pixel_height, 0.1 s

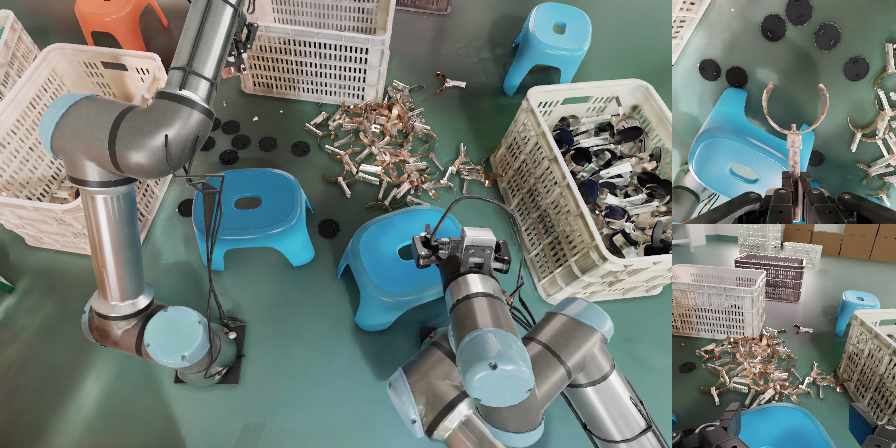R 210 606 322, 11 51 85, 99 -6 -9, 87. L -225 618 765, 13 90 -41, 84 12 52, 9. Camera 1017, 0 88 48, 100 0 0

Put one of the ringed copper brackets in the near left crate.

L240065401500500500491
